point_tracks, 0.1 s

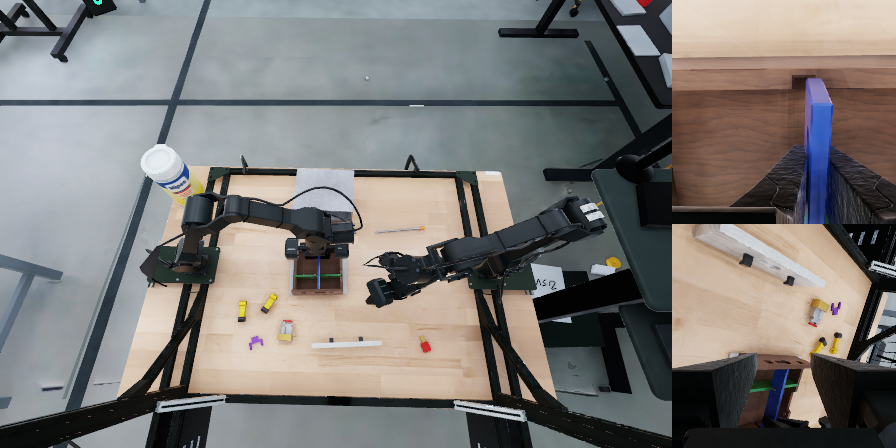R 100 195 735, -65 53 55, -66 -2 -75, 42. L -55 103 910, 2 42 91, 100 -2 -1, 6. Camera 920, 0 -40 -92
0: (411.9, 280.2, 0.669)
1: (381.4, 297.7, 0.758)
2: (368.0, 301.9, 0.712)
10: (315.8, 242.8, 0.801)
11: (322.9, 256.3, 0.910)
12: (314.7, 256.5, 0.910)

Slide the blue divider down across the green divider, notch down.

0: (411.8, 280.2, 0.668)
1: (381.5, 297.6, 0.758)
2: (367.9, 301.9, 0.712)
10: (315.8, 242.8, 0.801)
11: (321.9, 256.3, 0.910)
12: (315.6, 256.4, 0.910)
